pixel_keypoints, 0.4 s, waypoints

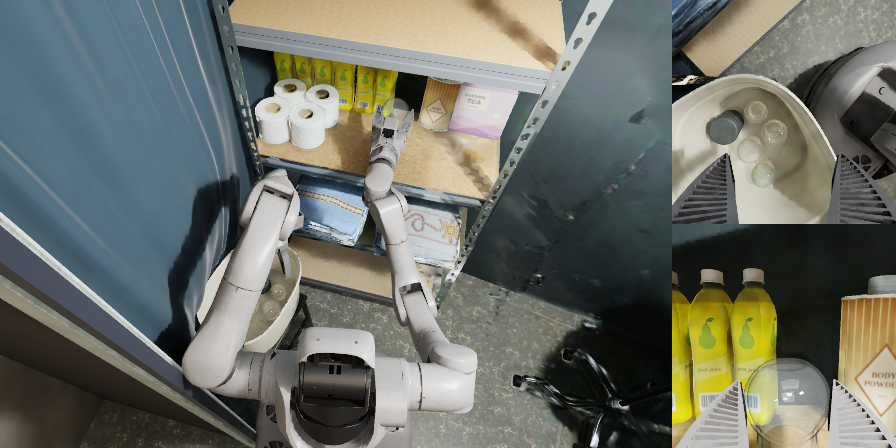R 184 -351 1245, 23 -78 58, 97 20 -13, 93. L -195 133 1347, -5 69 73, 58 61 -54, 113. Camera 1538, 1 -56 -83

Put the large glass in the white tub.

R553370500543328500576337500 L443510464458568465434527469
